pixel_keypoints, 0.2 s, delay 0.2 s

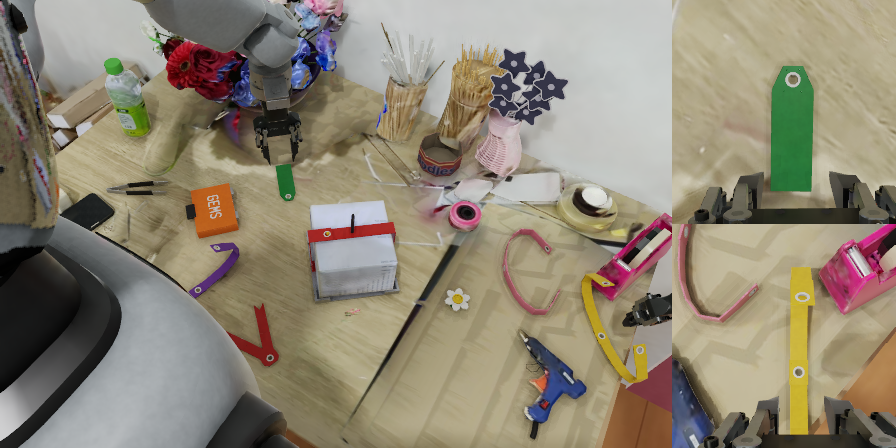R 465 150 800, -4 38 92, 99 -11 9, 32. L -116 -136 1098, 0 61 79, -98 17 -13, 48. Camera 848, 0 -59 -81

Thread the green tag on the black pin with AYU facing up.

R848616500782647500815641500 L442344512433412510461406508
